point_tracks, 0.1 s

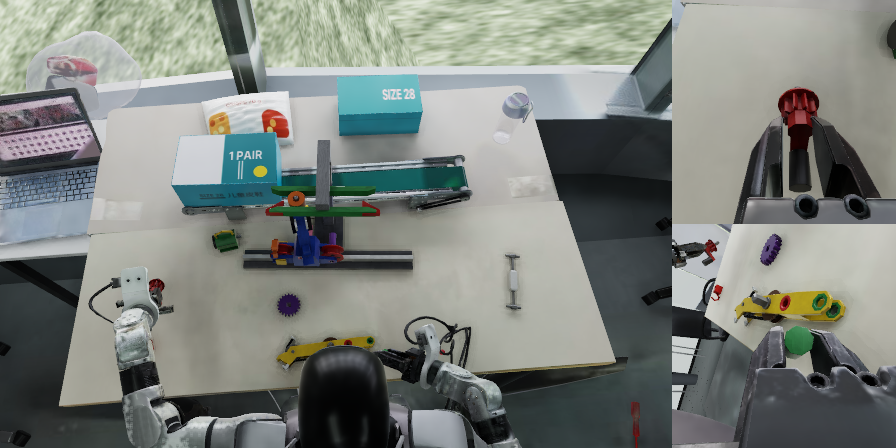R 91 275 995, -84 -17 52, 53 2 85, 17. L -391 145 1022, -16 -25 95, 98 -14 13, 17. Camera 1063, -2 -45 -90
0: (434.4, 375.4, 0.932)
1: (376.0, 358.0, 0.979)
2: (383.9, 354.2, 1.010)
10: (140.4, 316.1, 0.907)
11: (162.2, 290.3, 1.024)
12: (144.1, 293.1, 1.019)

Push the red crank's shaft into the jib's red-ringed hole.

0: (434.4, 375.4, 0.932)
1: (377.8, 357.1, 0.986)
2: (382.1, 355.1, 1.003)
10: (147.1, 312.1, 0.899)
11: (169.1, 287.3, 1.016)
12: (159.4, 286.9, 1.014)
